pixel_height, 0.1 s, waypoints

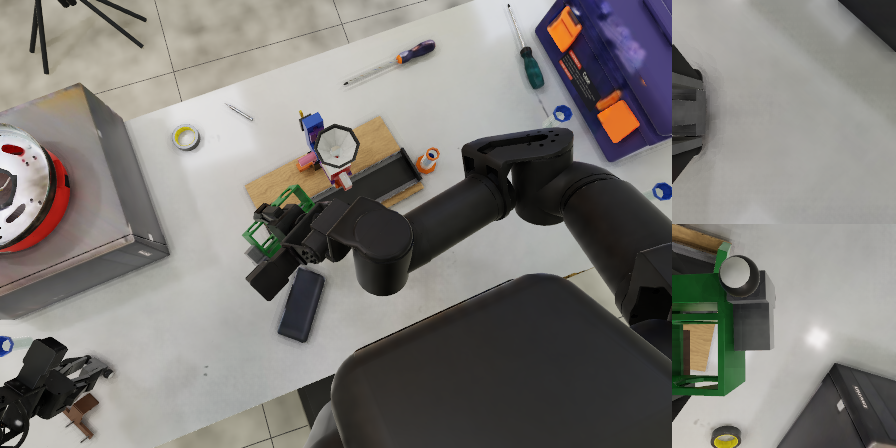R -123 733 131, -54 82 17, -59 -52 62, 68. L -522 848 -149, 13 97 22, 87 0 -50, 36. Camera 893, 0 98 19, 100 0 0

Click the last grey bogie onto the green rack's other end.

R273229160500500500459 L089368040500500500499
